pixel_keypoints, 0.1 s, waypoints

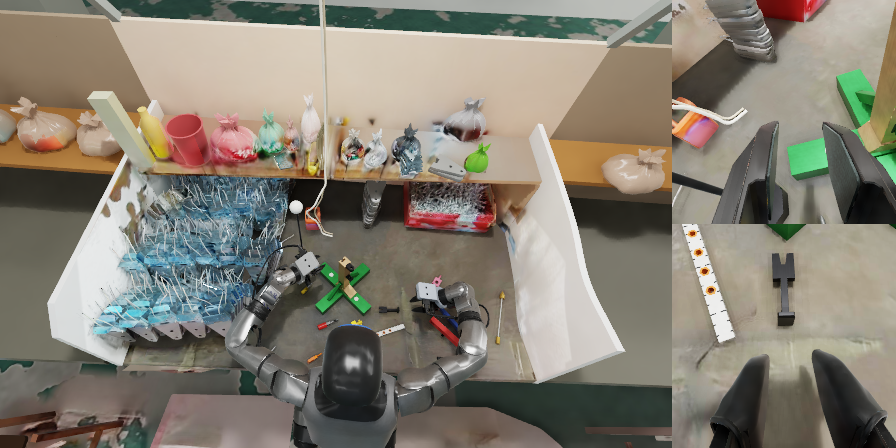R 246 260 1113, -71 38 60, 2 -83 55, 26. L -50 119 1104, 67 -28 68, 54 82 -20, 27. Camera 1120, 1 -56 -83

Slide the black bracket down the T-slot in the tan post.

R595614528564636529564620524 L455578501489568499479545501
